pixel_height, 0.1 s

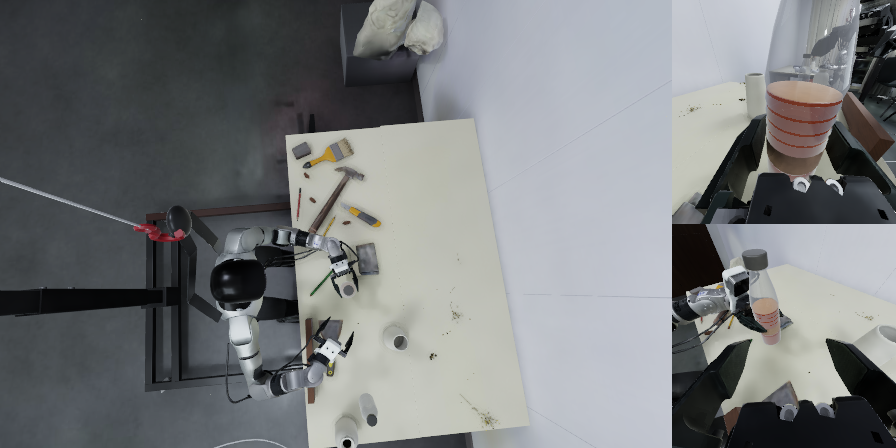R 25 1165 -119, 50 36 79, 84 2 -54, 81. L 57 1228 -11, 36 -1 -93, -93 -1 -36, 55. Camera 1360, 1 98 19, 100 -1 0

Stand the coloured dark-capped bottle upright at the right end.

R339326198501495499501 L347299132501508501460
